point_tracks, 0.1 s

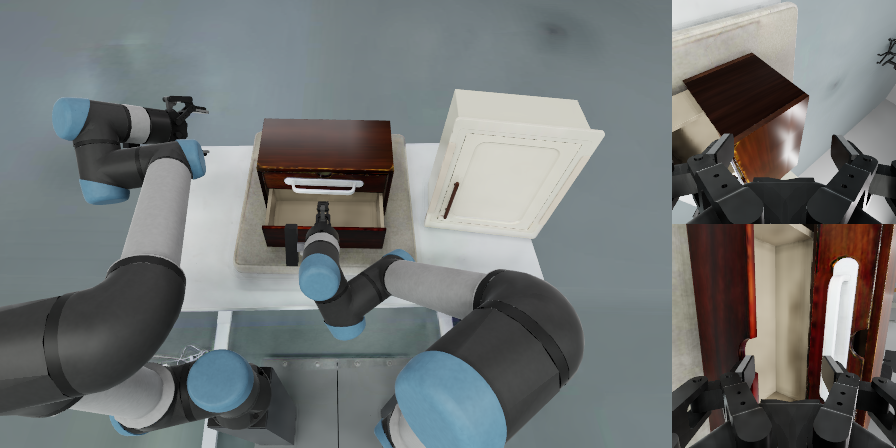R -30 -9 986, 0 -39 92, 1 -92 -39, 60. L -312 -218 939, 58 -10 81, 3 -99 -14, 85. Camera 1050, 1 -53 -85
0: (322.3, 240.9, 0.875)
1: (324.1, 234.9, 1.001)
2: (323.9, 205.2, 0.970)
10: (157.1, 127.2, 0.843)
11: (204.4, 109.4, 0.932)
12: (205.3, 154.5, 0.947)

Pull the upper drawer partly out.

0: (322.5, 221.3, 0.877)
1: (324.3, 216.4, 1.002)
2: (324.4, 190.3, 0.976)
10: (157.0, 127.3, 0.843)
11: (204.4, 109.5, 0.932)
12: (205.3, 154.6, 0.947)
